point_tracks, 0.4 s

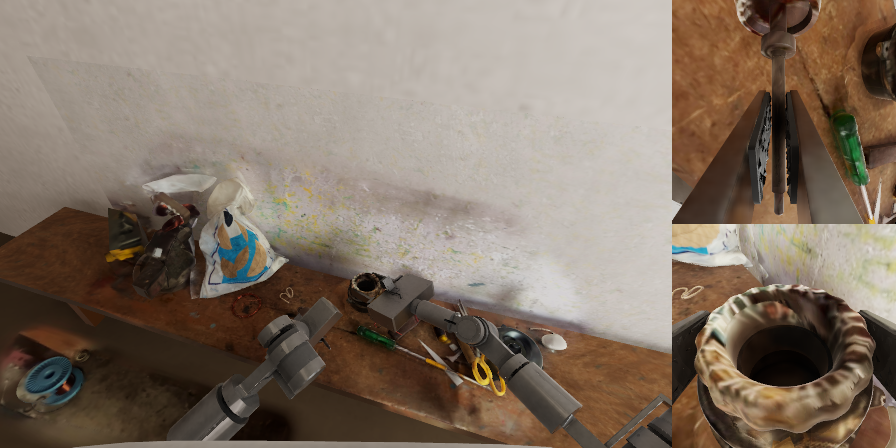R 86 175 922, -63 -16 76, 74 -43 52, 79. L -40 280 798, 18 35 92, 69 -71 13, 7. Base. Camera 809, 0 -76 -65
0: (398.3, 298.9, 0.831)
1: (353.7, 294.2, 0.896)
2: (377.4, 275.9, 0.948)
10: (307.6, 335.0, 0.688)
11: (323.9, 332.2, 0.800)
12: (316.2, 340.5, 0.796)
base: (0.000, 0.000, 0.000)

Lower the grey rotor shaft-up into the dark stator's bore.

0: (398.6, 299.6, 0.831)
1: (359.1, 291.0, 0.907)
2: (373.1, 280.3, 0.938)
10: (314.7, 302.4, 0.689)
11: (333.6, 309.1, 0.794)
12: (329.2, 316.1, 0.790)
